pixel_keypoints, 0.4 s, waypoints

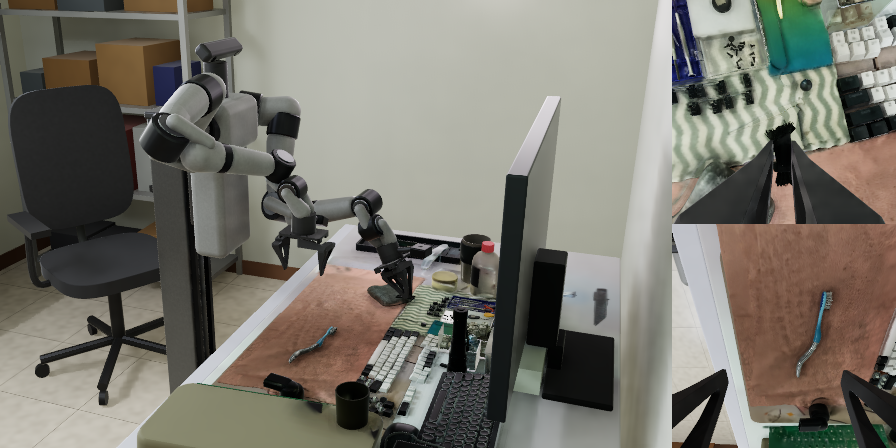R -76 102 1730, -2 94 33, 94 13 -32, 89. L 178 174 1852, 38 92 3, -56 25 -79, 14. Camera 863, 0 -94 -34

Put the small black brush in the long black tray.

L559491581573553576579550571
